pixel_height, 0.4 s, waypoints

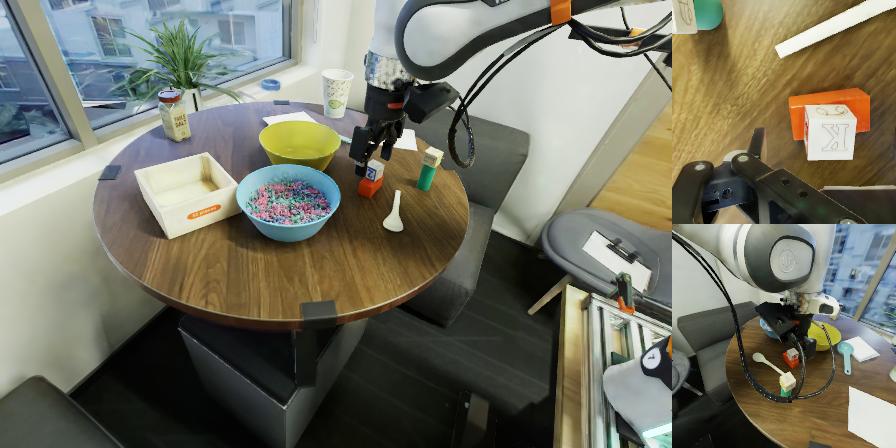R 109 344 574, 1 100 0, -62 1 -78, 88. Camera 394, 6 66 75, 100 -10 0

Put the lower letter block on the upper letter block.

R373168050500500500446
